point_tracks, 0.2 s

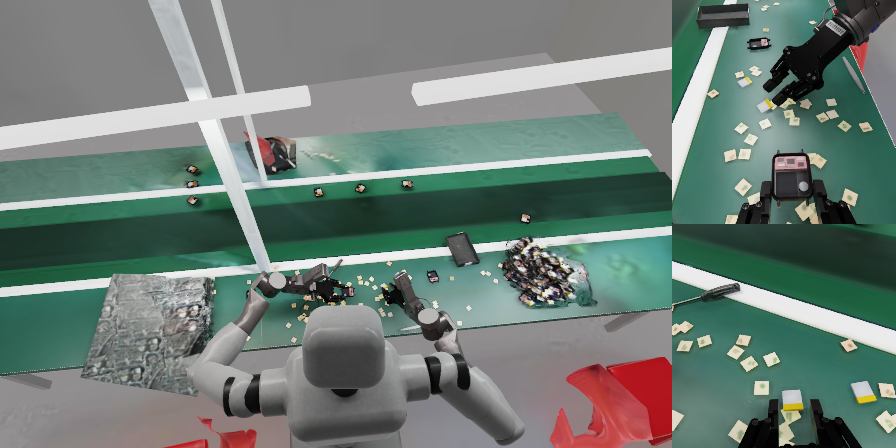R 196 241 1395, -42 -29 86, 86 -44 27, 28. L 21 246 1343, 88 20 42, 8 82 -56, 38. Camera 1318, -2 -57 -82
0: (406.5, 303.2, 1.292)
1: (382.8, 291.1, 1.389)
2: (393.2, 284.9, 1.401)
10: (311.6, 287.7, 1.292)
11: (342.5, 299.3, 1.327)
12: (341.0, 284.5, 1.359)

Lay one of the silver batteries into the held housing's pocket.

0: (406.1, 302.1, 1.298)
1: (382.0, 290.5, 1.394)
2: (392.0, 284.3, 1.407)
10: (311.6, 287.6, 1.292)
11: (342.4, 298.2, 1.329)
12: (341.1, 285.4, 1.357)
